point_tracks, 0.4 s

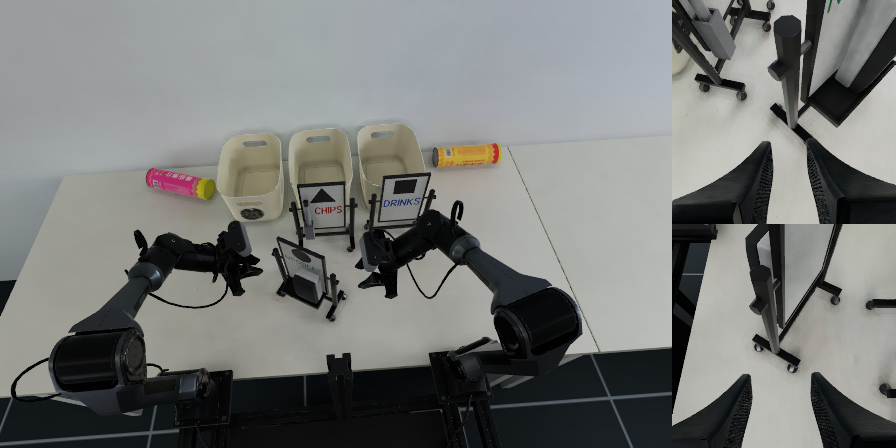R 63 118 843, -62 50 61, -11 -82 56, 43. L -196 102 876, 60 23 77, 36 78 -51, 23. Camera 941, -3 -55 -84
0: (400.2, 251.7, 0.769)
1: (365.0, 287.4, 0.825)
2: (360.9, 262.9, 0.860)
10: (212.4, 258.7, 0.784)
11: (257.3, 273.9, 0.865)
12: (253.0, 258.9, 0.887)

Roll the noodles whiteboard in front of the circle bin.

0: (401.1, 250.9, 0.768)
1: (364.5, 285.7, 0.824)
2: (361.1, 260.8, 0.859)
10: (212.8, 260.8, 0.781)
11: (258.7, 276.4, 0.859)
12: (254.6, 261.1, 0.882)
